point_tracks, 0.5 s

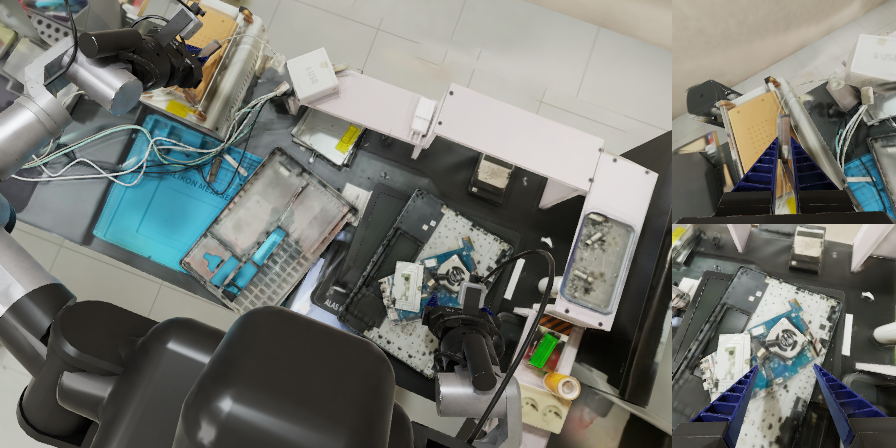R 244 152 1041, 8 -45 89, 99 14 -2, 81. L -265 -336 1010, 39 -41 83, 68 73 4, 19. Camera 1123, 0 -13 -99
0: (463.5, 336.8, 0.934)
1: (430.7, 295.0, 1.042)
2: (480.2, 302.2, 1.040)
10: (161.8, 63.6, 0.911)
11: (209.1, 61.6, 1.011)
12: (195.5, 47.0, 1.009)

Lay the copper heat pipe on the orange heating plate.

0: (445.9, 332.7, 0.936)
1: (414.8, 291.3, 1.044)
2: (464.0, 298.4, 1.042)
10: (149.8, 51.8, 0.915)
11: (195.0, 47.1, 1.014)
12: (187.9, 39.6, 1.013)
